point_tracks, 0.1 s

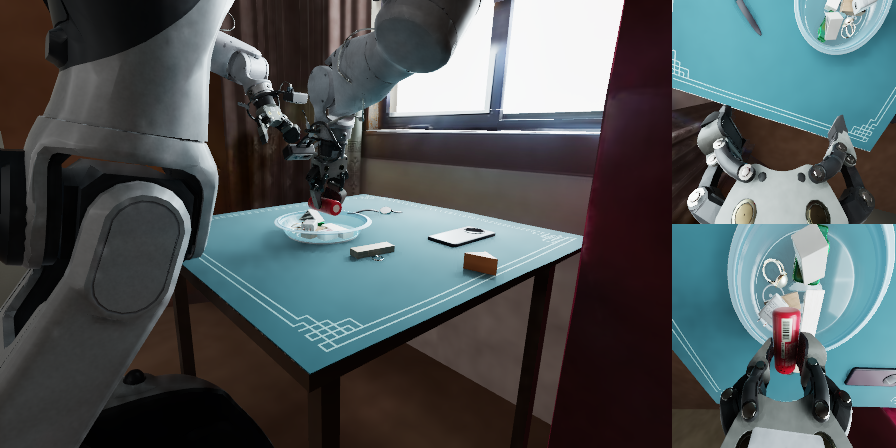R -26 -45 850, -13 91 40, 79 -15 59, 33. L -157 -233 1112, 40 92 -3, -53 21 -82, 120. Camera 259, 0 -97 -25
0: (331.2, 150.6, 0.802)
1: (314.8, 205.1, 0.834)
2: (333.9, 202.3, 0.866)
10: (265.6, 106.6, 1.115)
11: (265.5, 144.9, 1.055)
12: (296.9, 143.0, 1.170)

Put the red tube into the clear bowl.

0: (335.9, 148.8, 0.834)
1: (325.5, 200.3, 0.877)
2: (332.4, 199.3, 0.889)
10: (265.6, 106.6, 1.115)
11: (265.4, 144.9, 1.055)
12: (296.9, 143.0, 1.170)
